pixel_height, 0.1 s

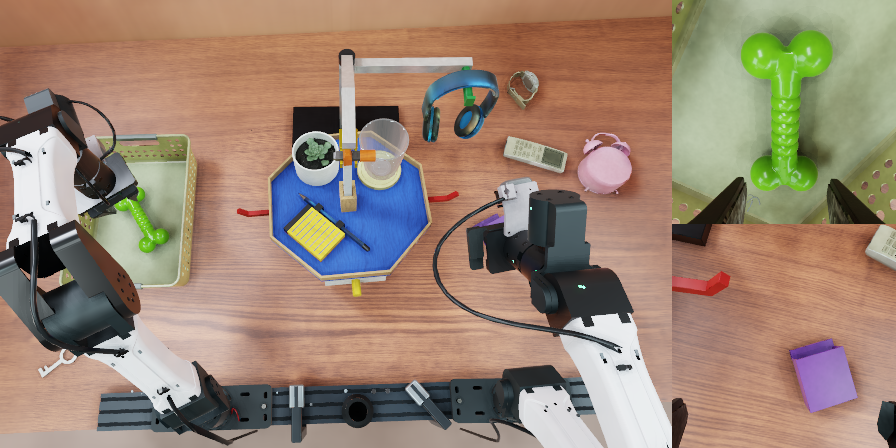R 253 741 238, -8 81 59, 98 -4 19, 93. L -388 791 306, 1 100 0, 83 -1 56, 39. Camera 895, -1 95 32, 100 1 0

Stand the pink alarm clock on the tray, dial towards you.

R516226151504508501501 L122202104500500500501
